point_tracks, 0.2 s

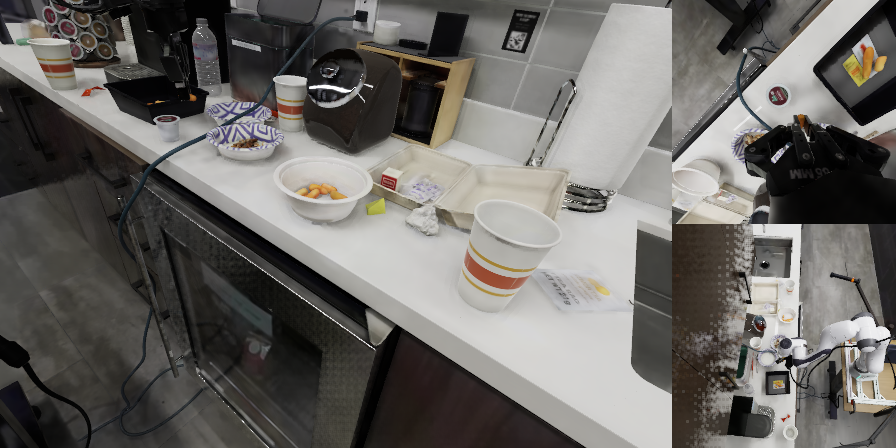R -320 -277 712, 0 81 58, -17 -57 80, 14. Camera 304, 10 -81 -58
0: (167.7, 27.1, 0.642)
1: (182.8, 94.8, 0.698)
2: (185.8, 90.6, 0.725)

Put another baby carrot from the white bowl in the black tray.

0: (156.9, 20.0, 0.654)
1: (170.4, 86.3, 0.715)
2: (171.7, 83.9, 0.731)
